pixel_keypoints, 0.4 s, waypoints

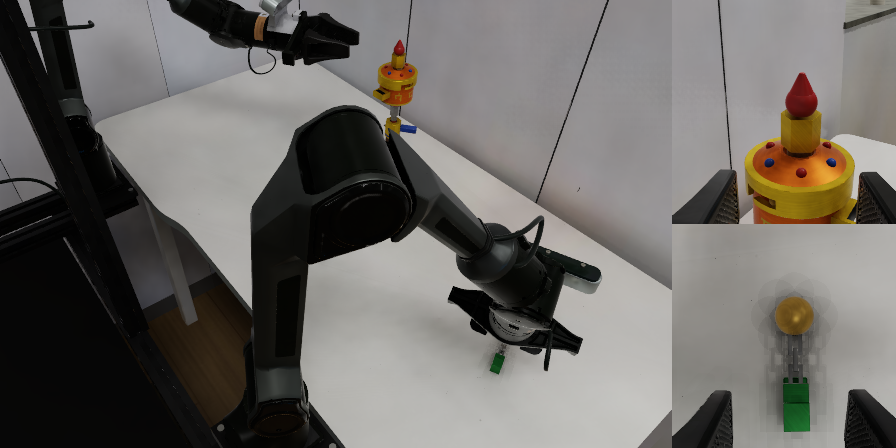R 235 145 738, 20 36 91, 88 36 -33, 39. L 18 -295 875, 94 23 -25, -34 65 -68, 41. Camera 702, 0 -72 -69

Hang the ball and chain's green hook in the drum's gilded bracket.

R673659506644680500683705500 L445216500505244498517218502
